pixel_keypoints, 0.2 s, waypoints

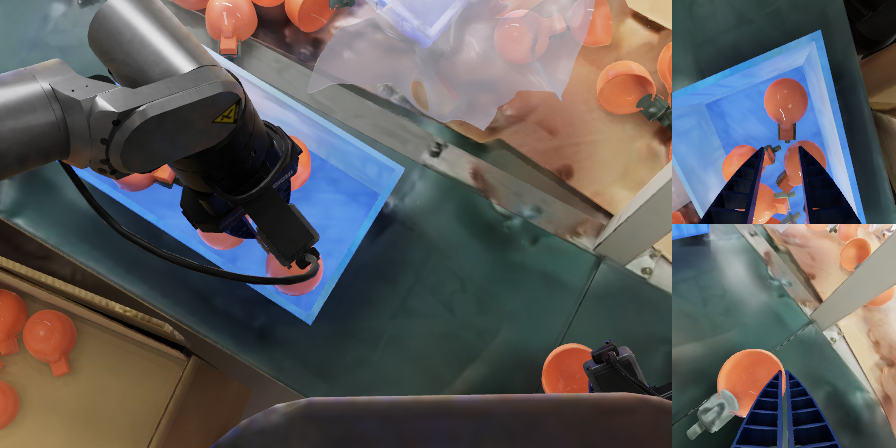R 271 146 844, -5 -45 89, 88 -44 -17, 3. L -75 -8 869, 18 39 90, -74 65 -13, 33. Camera 930, 0 -29 -96

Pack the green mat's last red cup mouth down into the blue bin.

R822777442734677445751670454 L352387439422504427455438416
